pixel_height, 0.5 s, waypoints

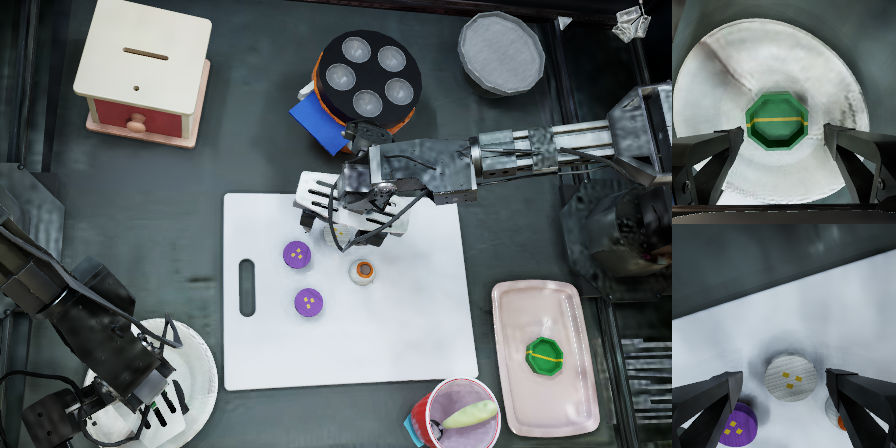R 190 825 270, -1 100 0, 97 1 -23, 64. L -46 821 62, -1 100 2, -55 -2 84, 66. Camera 854, 22 92 32, 97 -23 0

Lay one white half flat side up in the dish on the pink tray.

R334233029500500500499 L151381038499499498501
